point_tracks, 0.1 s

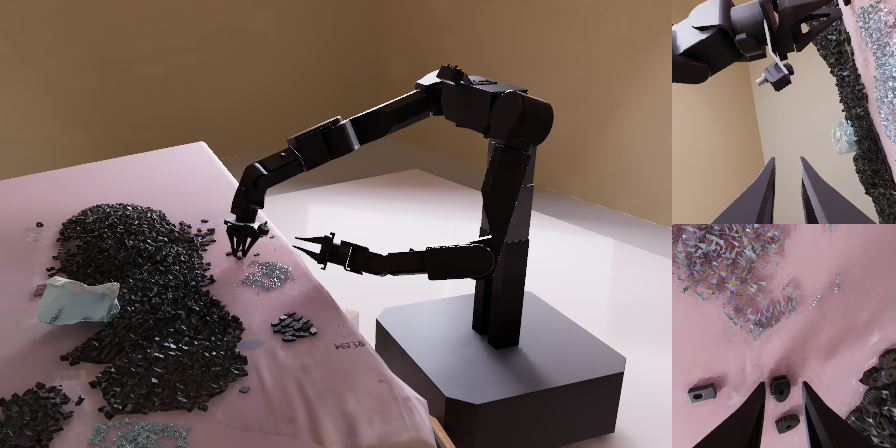R -274 83 2024, -19 97 14, -75 -5 -66, 28. L -102 50 1895, -96 -27 -1, -27 96 -7, 19. Camera 791, 0 -94 -34
0: (246.9, 212.0, 2.006)
1: (246.7, 253.2, 2.040)
2: (232.6, 252.9, 2.008)
10: (341.3, 255.0, 1.896)
11: (295.9, 249.9, 1.893)
12: (299.8, 235.9, 1.896)

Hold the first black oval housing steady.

0: (247.0, 212.8, 2.005)
1: (246.8, 254.1, 2.038)
2: (232.8, 253.8, 2.006)
10: (341.3, 255.0, 1.896)
11: (295.9, 249.9, 1.893)
12: (299.8, 236.0, 1.896)
